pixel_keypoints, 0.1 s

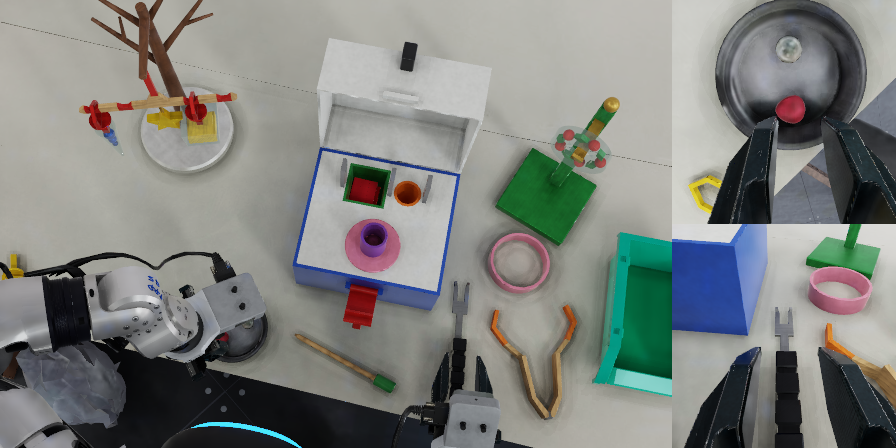R 143 160 883, 11 -82 56, 99 11 -5, 32. L -142 134 918, 20 23 95, 45 84 -29, 24. Camera 946, 0 -31 -95

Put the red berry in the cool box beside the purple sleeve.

R623863500601707500650715500 L343656510390695509374641509
